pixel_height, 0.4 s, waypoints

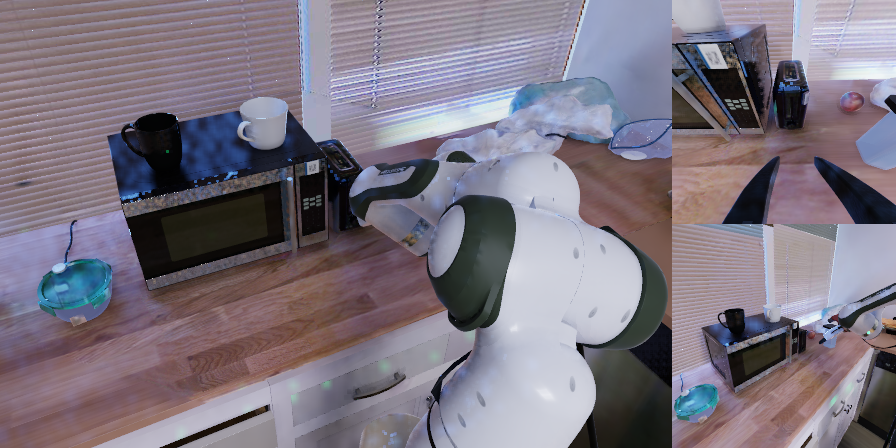R 108 707 908, -29 75 59, 91 4 41, 51. Camera 848, 0 62 78, 100 0 0

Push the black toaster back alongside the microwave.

R384219142500499495501
